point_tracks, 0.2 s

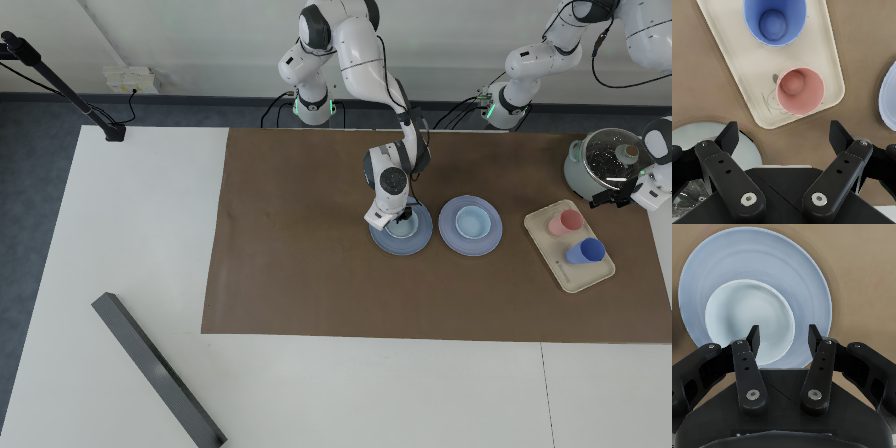R 179 -10 1268, 10 29 95, -99 9 8, 53. L 830 -58 1161, -9 30 95, -99 2 -10, 88. Camera 1300, 0 -30 -95
0: (390.0, 209.5, 1.154)
1: (399.7, 220.1, 1.265)
2: (377.9, 222.1, 1.271)
10: (636.8, 190.5, 1.047)
11: (587.6, 205.6, 1.155)
12: (619.5, 205.2, 1.167)

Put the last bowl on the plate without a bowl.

0: (389.2, 193.9, 1.093)
1: (404.2, 206.5, 1.203)
2: (370.7, 208.9, 1.210)
10: (636.8, 190.5, 1.047)
11: (587.6, 205.5, 1.155)
12: (619.5, 205.2, 1.167)
